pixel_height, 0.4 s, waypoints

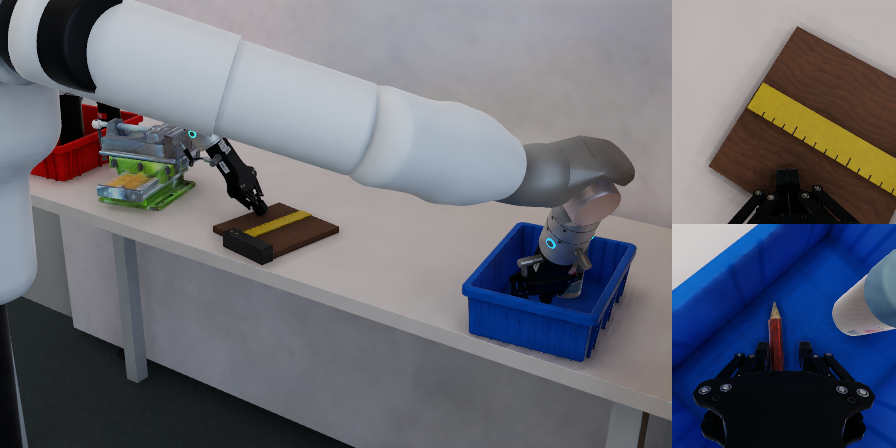R 272 587 1082, -4 85 52, 95 -13 29, 28. L -121 588 1396, 55 83 -10, -19 1 -98, 0. Camera 609, 0 40 92, 100 0 0

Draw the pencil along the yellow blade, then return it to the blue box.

R533305017499500500472 L259216012500500503500
